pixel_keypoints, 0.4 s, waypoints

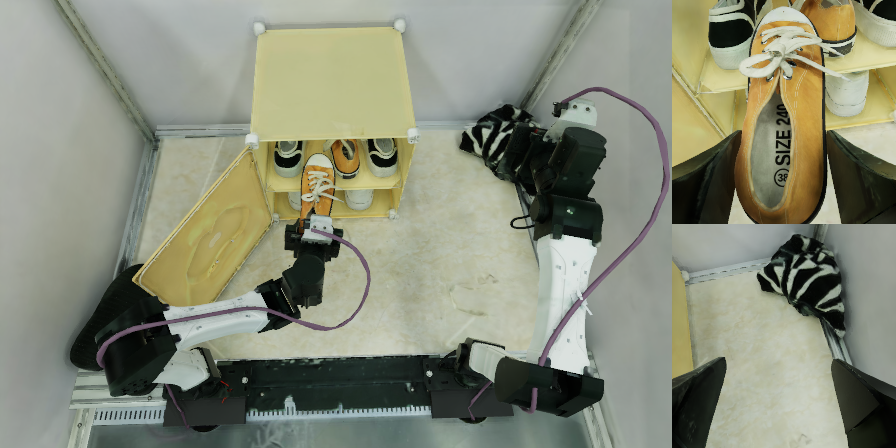R 387 -137 776, 21 -63 75, 97 21 -10, 85. L -50 -1 875, 5 -87 50, 99 10 7, 63. Camera 996, 0 -47 -88

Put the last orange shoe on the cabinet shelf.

R704448500665389500723405500 L482526533496458524478454529
